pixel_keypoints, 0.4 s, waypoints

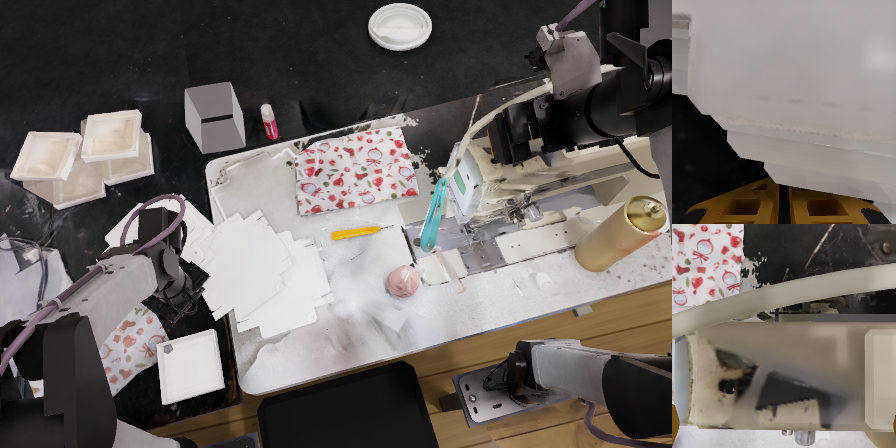R 260 -119 565, -7 -5 100, 97 -26 5, 94. L -278 136 824, -10 34 93, 58 -75 34, 3. Camera 780, -5 -41 -91

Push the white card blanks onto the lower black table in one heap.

R766332500661377500745344500 L322580503346594504335613502
